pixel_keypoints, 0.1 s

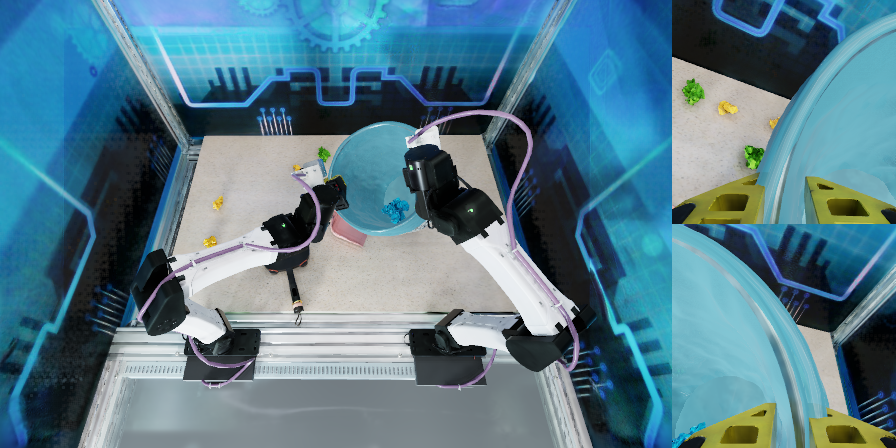R 207 -141 732, 21 -60 78, 92 -16 -36, 8. L -5 -108 833, 25 -67 70, 86 -18 -48, 13. Camera 967, -1 -50 -87

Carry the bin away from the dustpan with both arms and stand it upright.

R585432491578392490587390497 L470465465487418476479421467
